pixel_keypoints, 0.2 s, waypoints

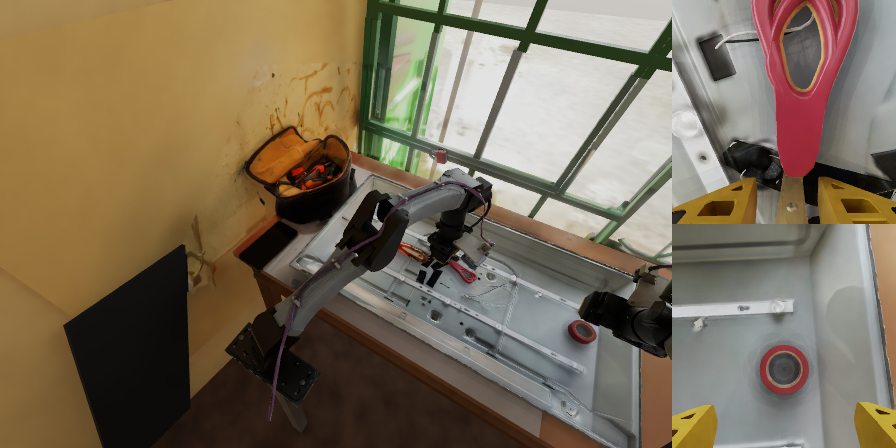R 545 188 611, 34 19 92, 82 42 -39, 66. L 302 88 843, 15 73 66, -77 51 -38, 27. Camera 722, 0 -66 -75

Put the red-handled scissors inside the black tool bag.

R811653500748624502803661498 L609492508597548506610532511
